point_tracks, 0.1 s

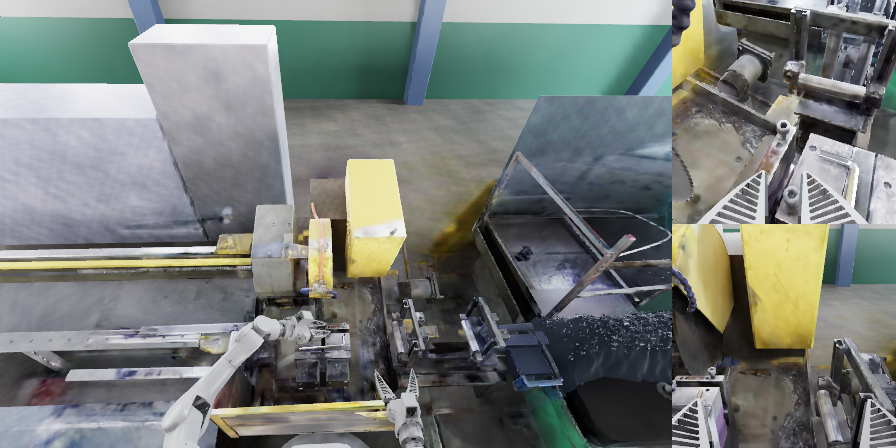R 207 534 1087, -5 -39 92, 100 -1 5, 119. L -47 458 1321, 69 24 69, 42 64 -64, 25. Camera 1678, 2 -70 -71
0: (402.3, 404.7, 0.977)
1: (374.7, 374.0, 1.084)
2: (413.2, 372.7, 1.090)
10: (304.4, 329.3, 1.238)
11: (327.3, 333.9, 1.306)
12: (323.2, 325.0, 1.335)

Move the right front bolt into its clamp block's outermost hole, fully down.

10: (307.0, 327.6, 1.249)
11: (329.9, 335.2, 1.309)
12: (327.1, 325.6, 1.339)
